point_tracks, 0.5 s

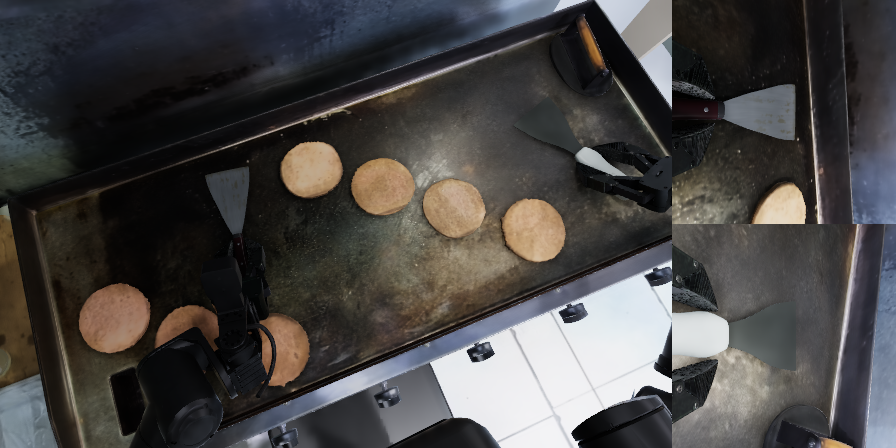R 487 -128 873, -53 -43 73, 76 -62 19, 47. L -176 39 820, -18 -60 78, 98 -21 7, 24. Camera 805, 0 -29 -96
0: (651.7, 180.4, 0.786)
1: (575.6, 168.6, 0.867)
2: (598.2, 147.9, 0.880)
10: (240.7, 292.7, 0.726)
11: (251.4, 242.7, 0.821)
12: (227.5, 247.8, 0.818)

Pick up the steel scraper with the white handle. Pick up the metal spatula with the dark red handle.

0: (650.7, 181.4, 0.788)
1: (583.0, 162.3, 0.874)
2: (589.8, 156.2, 0.878)
10: (240.7, 293.6, 0.728)
11: (244.7, 244.9, 0.822)
12: (233.9, 247.3, 0.821)
